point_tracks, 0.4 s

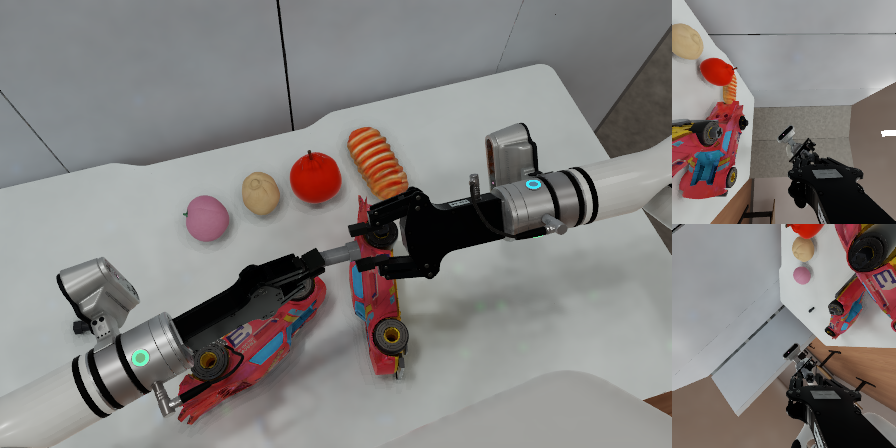R 28 22 508, -97 23 -5, 20 93 32, 32. L -23 39 504, 85 -47 23, 0 -44 -90, 13. Camera 748, 0 -45 -89
0: (483.4, 218.7, 0.514)
1: (360.2, 221.6, 0.500)
2: (369.9, 270.5, 0.517)
10: (198.5, 328.3, 0.476)
11: (311.7, 257.8, 0.489)
12: (313.0, 270.8, 0.519)

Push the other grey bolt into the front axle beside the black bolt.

0: (479.4, 219.7, 0.514)
1: (355.9, 222.2, 0.500)
2: (365.9, 272.0, 0.517)
10: (198.6, 328.4, 0.475)
11: (312.0, 260.6, 0.495)
12: (312.7, 268.3, 0.513)
